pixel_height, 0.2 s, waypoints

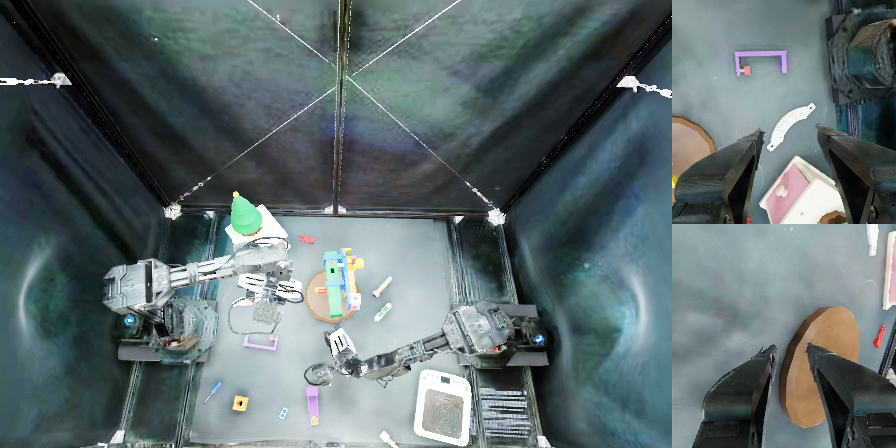R 0 1201 196, -50 72 48, -33 -68 65, 21. L -170 991 254, -31 92 -25, -95 -28 13, 40. Camera 1256, 2 90 44, 100 -2 0

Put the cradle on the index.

R310342079467518513499 L263301266500500499501
